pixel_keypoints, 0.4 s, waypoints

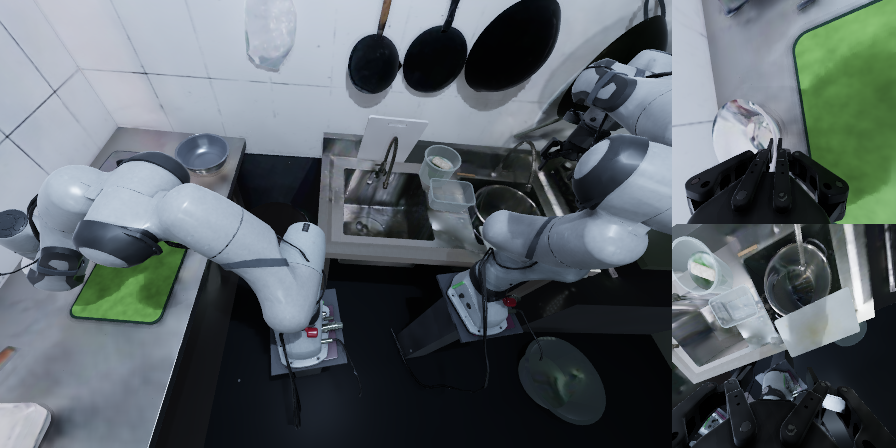R 702 -161 906, -15 67 73, 90 40 -18, 85. L -860 121 909, -40 35 85, 88 41 24, 9. Camera 1274, 8 -55 -83

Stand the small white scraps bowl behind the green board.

R745377500701418499731434501 L219541500247561504226550496
